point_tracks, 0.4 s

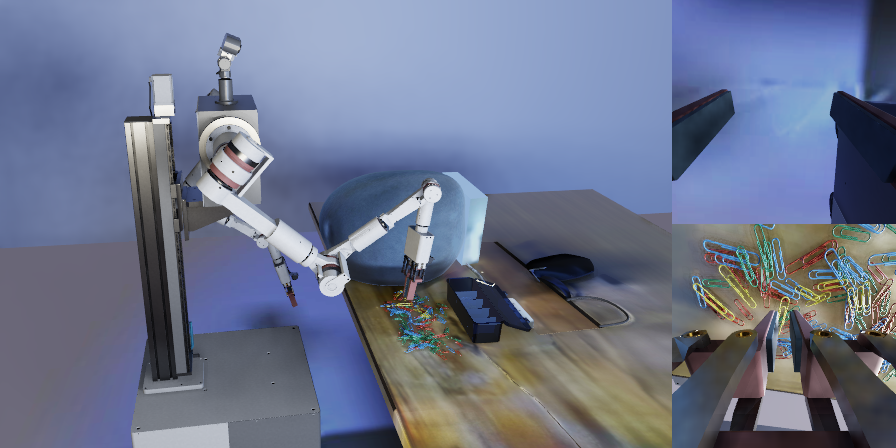R 207 196 1881, -15 94 30, 37 34 -86, 11. L -170 313 2668, 30 88 38, 18 34 -92, 78. Base. Camera 873, 0 -94 -34
0: (416.5, 253.9, 1.845)
1: (406.3, 290.7, 1.894)
2: (411.4, 295.3, 1.868)
10: (284.3, 276.3, 2.622)
11: (295.6, 306.9, 2.622)
12: (292.5, 296.1, 2.713)
base: (0.000, 0.000, 0.000)

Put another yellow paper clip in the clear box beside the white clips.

0: (415.1, 255.0, 1.846)
1: (404.6, 291.5, 1.897)
2: (408.9, 296.3, 1.869)
